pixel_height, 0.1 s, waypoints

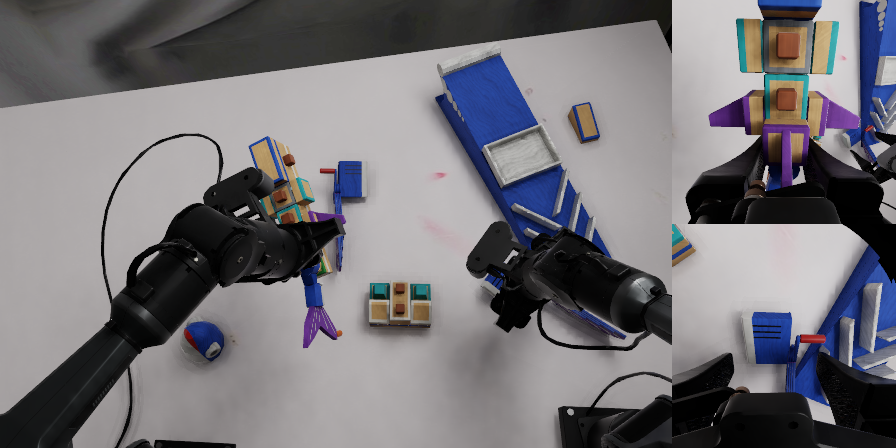R 199 778 248, 1 97 24, 62 -19 76, 80. L -107 633 250, 25 91 32, 91 -33 23, 31. Camera 843, -9 91 41, 99 10 0

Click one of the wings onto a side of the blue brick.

R522282065500501501500 L299249218514521514469
